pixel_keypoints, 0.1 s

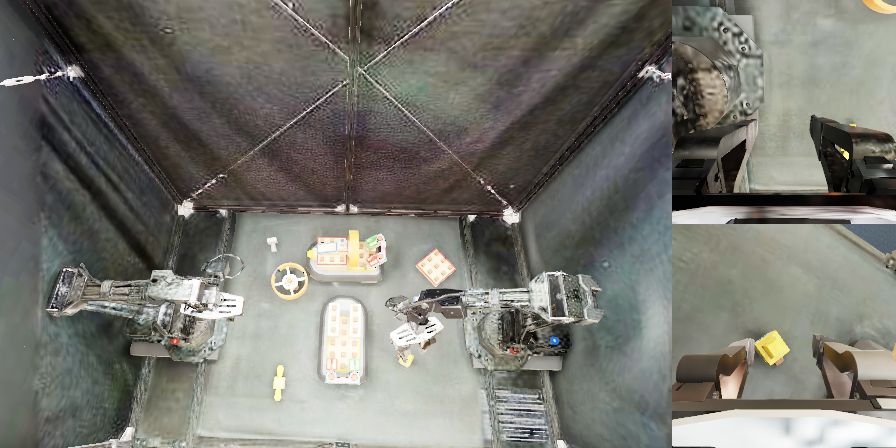R 214 366 1062, -5 82 56, -90 21 -39, 52. L -305 250 1023, 1 44 90, 100 2 -3, 45. Camera 1228, 0 -44 -90

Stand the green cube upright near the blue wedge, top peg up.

R579650498583684504563705491 L374621500401638500375637500
